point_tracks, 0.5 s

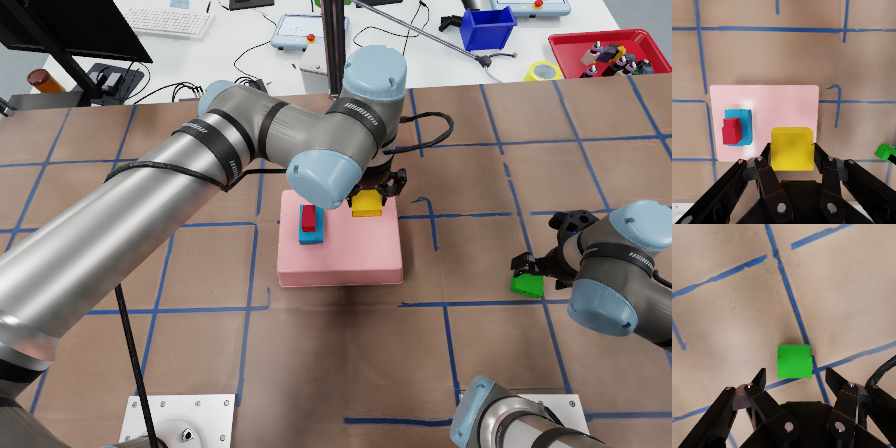R 465 130 734, 6 41 91, 94 27 -18, 87. L 63 -47 654, 5 42 91, 100 -4 -4, 62. Camera 802, -5 -41 -91
0: (566.0, 264.4, 0.625)
1: (510.9, 272.7, 0.743)
2: (559.4, 286.7, 0.724)
10: (368.8, 168.1, 0.545)
11: (386.3, 200.7, 0.652)
12: (346.7, 202.3, 0.656)

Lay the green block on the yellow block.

0: (561.9, 266.8, 0.638)
1: (508.3, 274.6, 0.757)
2: (556.1, 288.4, 0.737)
10: (367.6, 180.3, 0.582)
11: (375.2, 209.7, 0.690)
12: (355.9, 210.5, 0.692)
